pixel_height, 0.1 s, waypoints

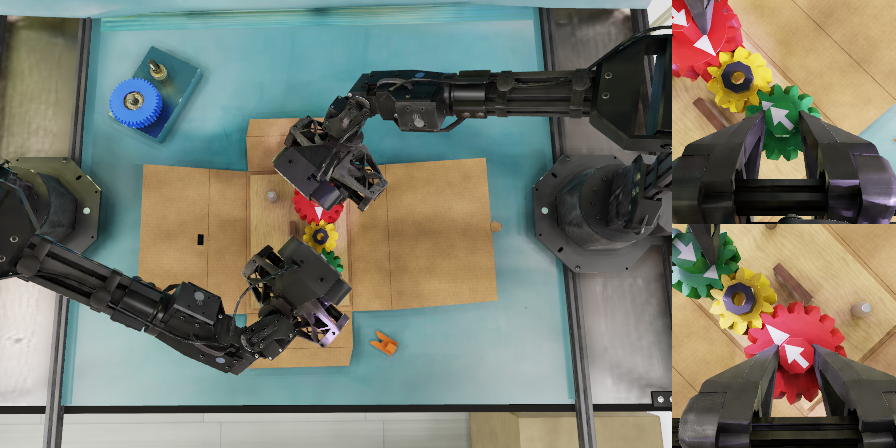R -21 712 174, -30 88 -37, -74 2 67, 24. L -21 713 57, 41 76 50, 75 3 -66, 24. Camera 823, 0 98 18, 100 0 0

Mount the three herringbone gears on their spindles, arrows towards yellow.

R323198102499500500476 L322268105502499499476
